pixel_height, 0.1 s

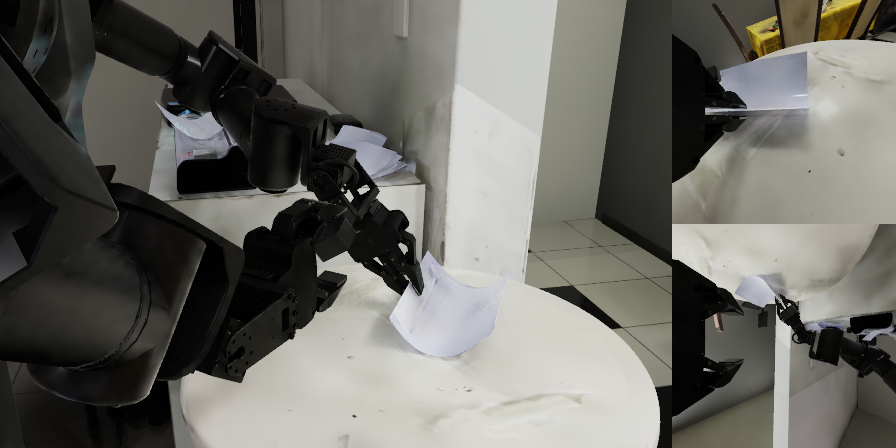R -2 250 617, 51 0 86, 0 -100 -1, 70. L 113 421 868, 56 82 -9, -76 56 33, 11. Camera 462, 0 35 94, 100 0 0

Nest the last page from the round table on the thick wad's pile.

R334243212500500500501 L413287041500500500489
